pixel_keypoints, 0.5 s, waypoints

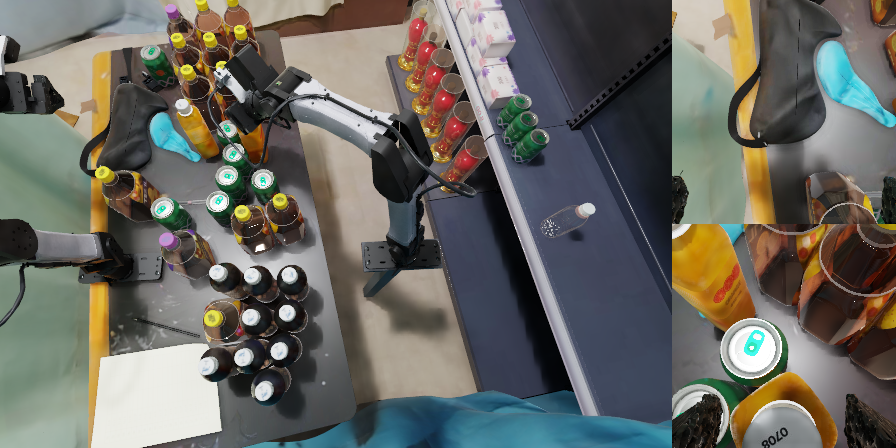R -222 -266 821, -55 -12 83, 60 -75 29, 61. L -593 -240 676, -6 -17 98, 100 -3 6, 94. Camera 896, 4 -32 -95

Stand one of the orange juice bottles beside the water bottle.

R426321495395353495420316497 L145298500
